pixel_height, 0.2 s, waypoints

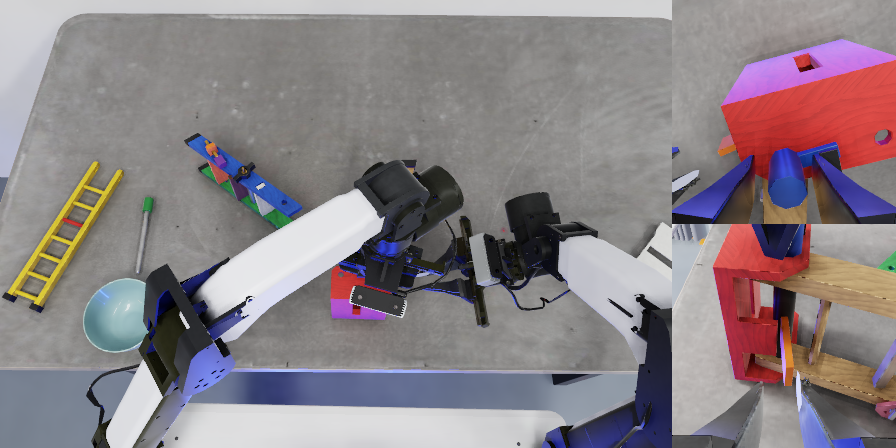R 138 756 245, -86 51 -5, -6 -1 100, 17. L 59 706 242, -1 100 0, -96 -1 28, 29. Camera 839, 0 91 41, 100 0 0

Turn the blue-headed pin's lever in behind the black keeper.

R425281084500500500499 L376262166501494498501
